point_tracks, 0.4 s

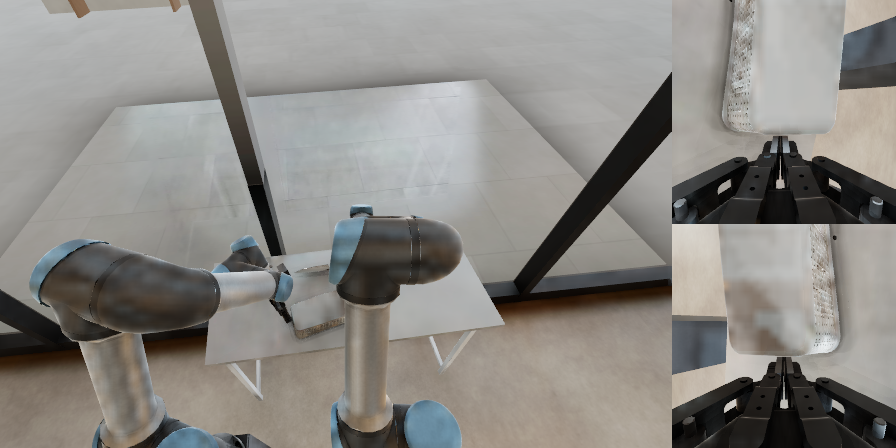R 86 236 1080, 1 98 19, -16 -19 97, 1. L -164 309 1027, 43 86 27, 33 13 -94, 1. Camera 1021, -3 -66 -75
0: (361.0, 258.4, 1.057)
1: (361.4, 292.5, 1.069)
2: (359.9, 290.1, 1.090)
10: (269.2, 287.8, 0.994)
11: (287.3, 318.1, 1.017)
12: (286.2, 315.5, 1.037)

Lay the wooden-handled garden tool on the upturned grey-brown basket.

0: (364.6, 256.1, 1.060)
1: (366.5, 292.4, 1.053)
2: (362.1, 285.5, 1.113)
10: (263.5, 288.1, 0.990)
11: (281.7, 318.4, 1.014)
12: (280.7, 315.8, 1.033)
